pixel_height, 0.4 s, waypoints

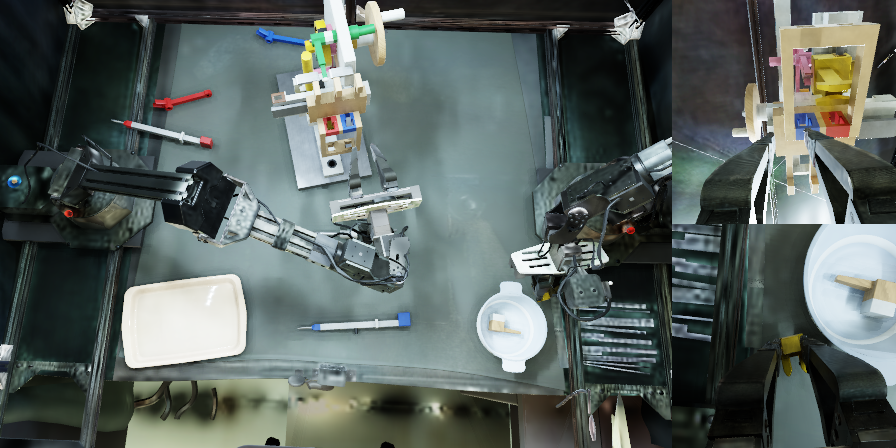R 367 926 129, 7 85 -52, -99 1 -12, 14. L 41 805 356, -20 0 98, -98 0 -20, 22. Camera 972, -1 96 27, 100 1 0

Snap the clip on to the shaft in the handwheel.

R550294085500499501486 L364151167501500500501
